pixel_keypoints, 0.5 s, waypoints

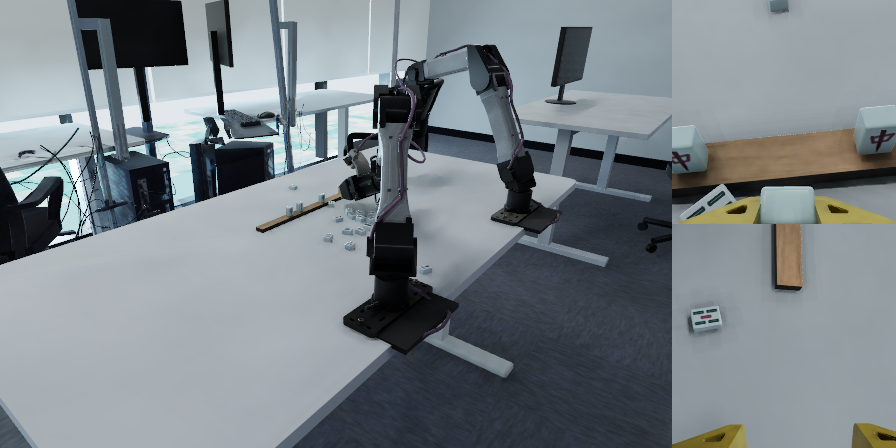R 175 -269 1482, -56 83 -3, -75 -49 45, 38. L 26 -94 1334, -67 15 73, 69 -24 68, 16. Camera 476, 0 -92 -39

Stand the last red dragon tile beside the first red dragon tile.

R575328500563380499546367501 L538435501511446498505449502
